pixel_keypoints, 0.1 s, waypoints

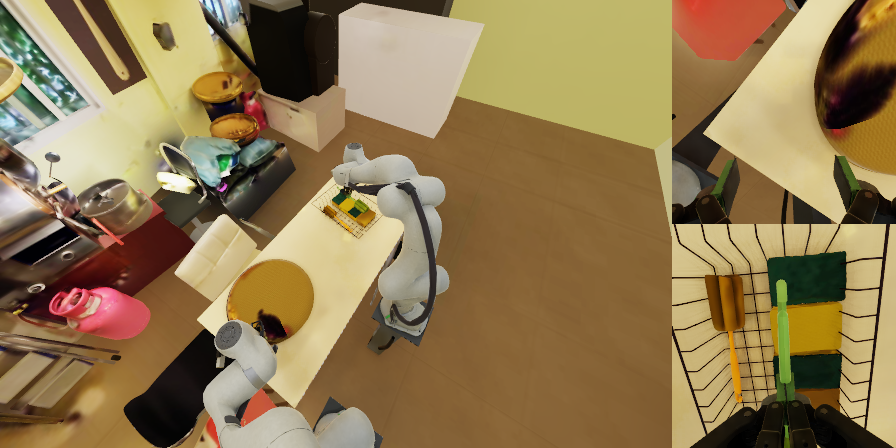R 70 -163 1370, -4 56 83, 71 -57 42, 1. L -265 475 878, 1 58 82, -17 -80 57, 88. Camera 1184, 0 -57 -82

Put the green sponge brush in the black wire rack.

R516433517514456517515454513 L419686500429669500428717501
